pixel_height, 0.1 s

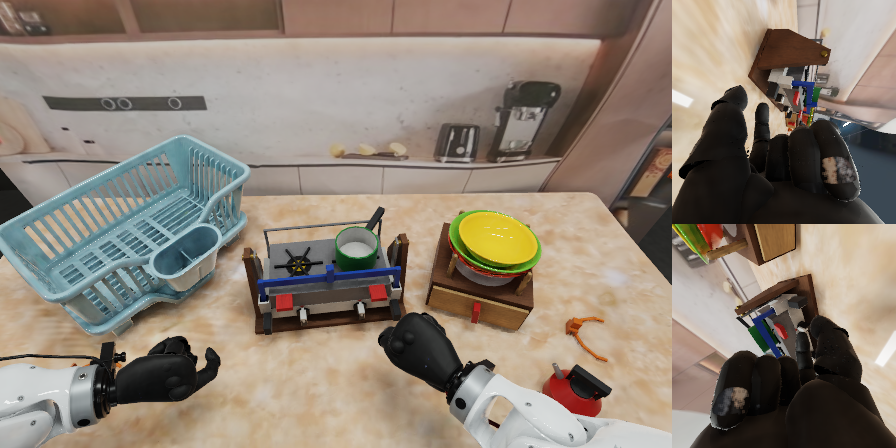R 113 589 299, -8 87 48, 64 41 -65, 20, tips -2 -137 182, -5 -162 183, -10 -140 106, 3 -137 95, 18 -130 87. L -236 596 273, 13 81 57, 96 -26 14, 22, tips -3 138 180, -2 170 177, -15 141 92, 4 140 85, 17 139 82. Camera 692, -1 71 70, 100 1 0

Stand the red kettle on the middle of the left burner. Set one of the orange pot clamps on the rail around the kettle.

R424343107495516508505t501499500 L177357097492488498504t501500500i500500500
